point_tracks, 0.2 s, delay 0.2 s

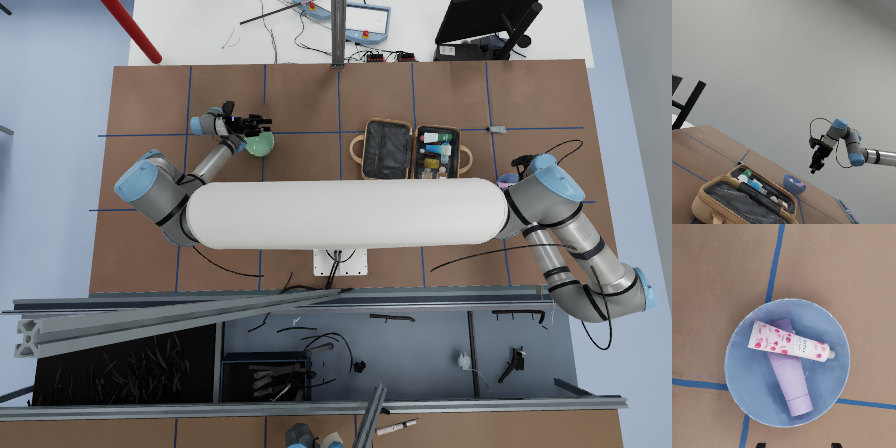R 829 -150 1484, 30 20 93, 93 -26 -25, 46. L -286 -423 1421, 100 -2 0, 1 77 -64, 57. Camera 1620, 0 -18 -98
0: (527.8, 181.8, 1.372)
1: (513.7, 192.5, 1.492)
2: (529.4, 188.3, 1.476)
10: (241.2, 125.6, 1.421)
11: (268.2, 130.4, 1.396)
12: (270.3, 120.1, 1.446)

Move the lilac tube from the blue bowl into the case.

0: (533.7, 183.9, 1.391)
1: (521.2, 193.7, 1.510)
2: (531.9, 182.5, 1.500)
